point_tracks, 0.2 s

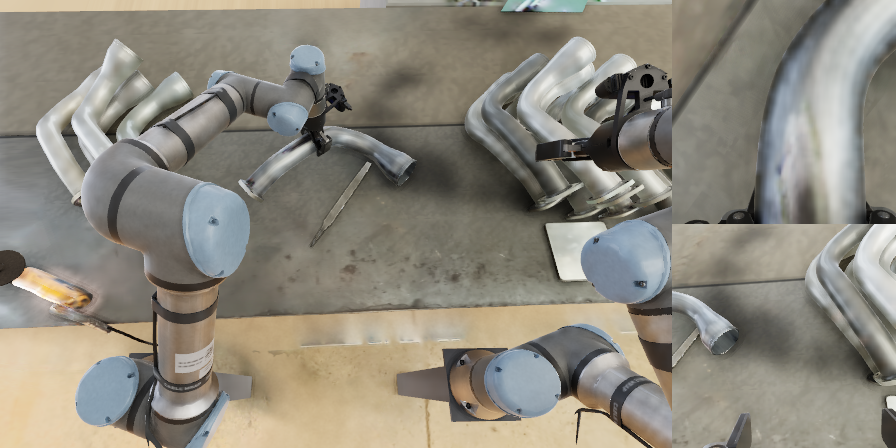R 403 -123 654, -4 -8 100, 100 -1 4, 88. L -66 -226 1069, -1 41 91, 65 70 -30, 58. Camera 970, 2 -40 -91
0: (615.0, 146.1, 0.535)
1: (531.8, 155.4, 0.652)
2: (590.4, 155.1, 0.657)
10: (311.6, 118.9, 0.960)
11: (322.0, 155.0, 1.058)
12: (305.2, 138.2, 1.081)

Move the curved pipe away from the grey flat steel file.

10: (300.9, 105.5, 0.974)
11: (310.0, 136.2, 1.080)
12: (298.6, 131.7, 1.087)
